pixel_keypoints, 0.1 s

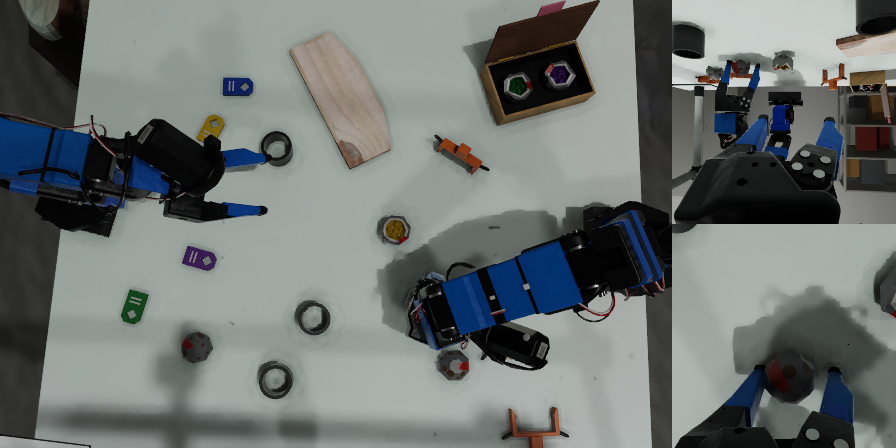R 108 103 701, -1 17 99, 38 -91 16, 47. L -89 -34 612, 89 20 42, 13 -98 17, 49. Camera 722, 0 -16 -99

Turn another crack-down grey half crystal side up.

R604619500577663500597583501 L305414500424405500414502499
